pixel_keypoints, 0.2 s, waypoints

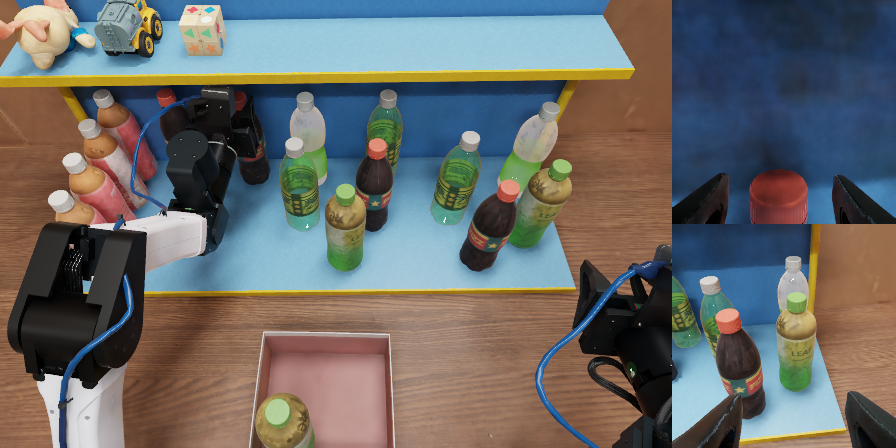R 314 56 516, 8 -63 77, 100 6 -6, 51. L -170 -206 767, 14 -88 46, 99 11 -9, 50. Camera 741, -1 -56 -83

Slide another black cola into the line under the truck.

R822710500740570500807576500 L385398525423320526382314526
